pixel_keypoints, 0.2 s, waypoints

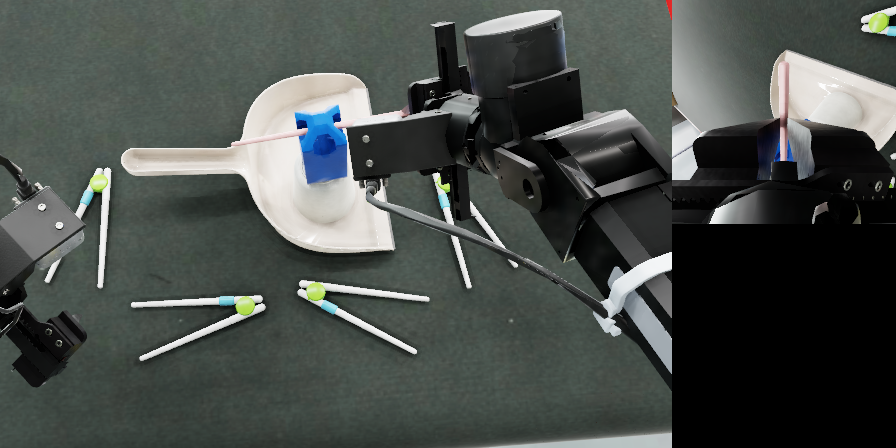R 73 -105 599, -37 -28 89, 15 92 36, 7. L -267 58 566, 12 2 99, -71 -70 10, 84. Camera 707, 0 -33 -94

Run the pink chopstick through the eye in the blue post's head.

R628373509559329510562359506 L124616500167532501247659500
